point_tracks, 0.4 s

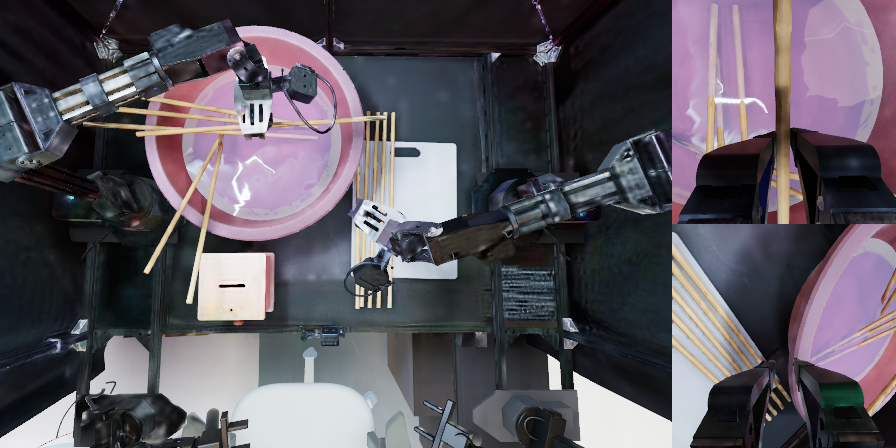R 51 -16 669, -44 -21 87, -75 -45 -49, 15. L -149 -201 677, 1 25 97, 6 97 -25, 5. Camera 862, 2 -9 -100
0: (397.2, 228.9, 0.565)
1: (367.4, 219.8, 0.678)
2: (355.1, 211.9, 0.661)
10: (247.1, 87.5, 0.561)
11: (262.9, 131.0, 0.674)
12: (262.7, 120.1, 0.680)

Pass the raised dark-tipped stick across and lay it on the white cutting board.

0: (383.4, 237.9, 0.484)
1: (342.6, 210.8, 0.581)
2: (332.9, 199.6, 0.557)
10: (287.9, 79.4, 0.570)
11: (317.6, 123.1, 0.673)
12: (317.4, 114.8, 0.679)
